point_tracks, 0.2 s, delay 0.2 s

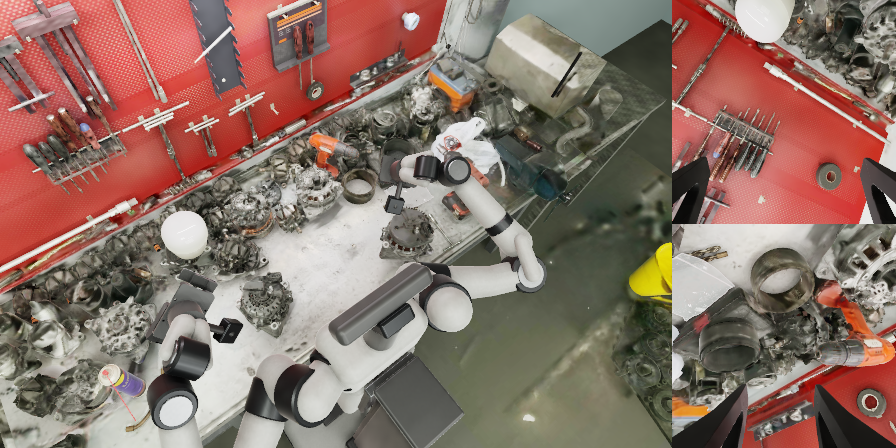R 144 -133 1180, -22 0 98, -96 -18 -22, 39. L -304 138 817, -48 -23 85, -49 87 -4, 89. Camera 1232, 2 -51 -86
0: (404.7, 170.1, 1.063)
1: (398.3, 177.8, 1.187)
2: (378.2, 173.4, 1.174)
10: (188.2, 323.0, 0.716)
11: (161.9, 321.6, 0.815)
12: (190.8, 271.2, 0.819)

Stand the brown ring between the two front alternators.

0: (399.6, 165.7, 1.123)
1: (398.4, 177.3, 1.245)
2: (378.6, 172.1, 1.239)
